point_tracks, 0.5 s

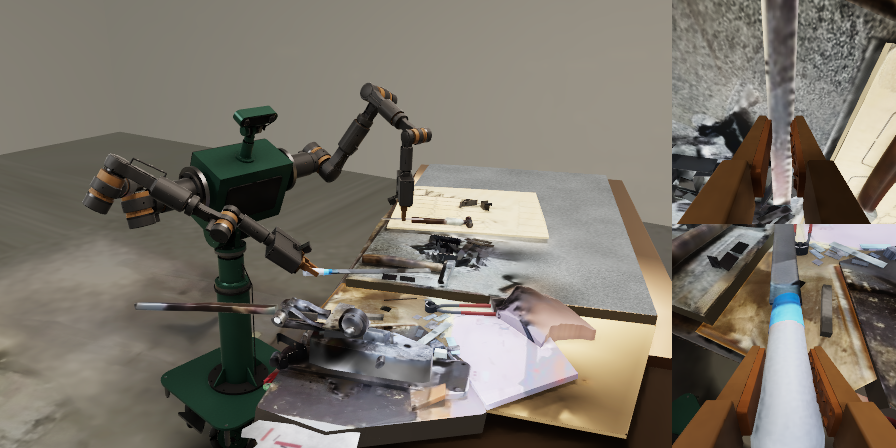R -61 129 1648, 79 56 26, 6 35 -93, 23. L 235 -27 2060, -1 94 34, 1 -34 94, 10. Base. Camera 774, 0 -94 -34
0: (279.1, 246.6, 1.616)
1: (313.9, 267.0, 1.667)
2: (314.3, 273.5, 1.628)
10: (405.1, 183.1, 2.019)
11: (403.2, 214.9, 2.074)
12: (404.0, 217.7, 2.046)
base: (0.000, 0.000, 0.000)

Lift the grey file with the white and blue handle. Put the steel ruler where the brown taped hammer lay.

0: (306.5, 236.5, 1.668)
1: (339.5, 256.5, 1.717)
2: (340.6, 259.3, 1.698)
10: (400.6, 203.8, 1.954)
11: (399.2, 236.5, 2.005)
12: (398.9, 238.7, 1.986)
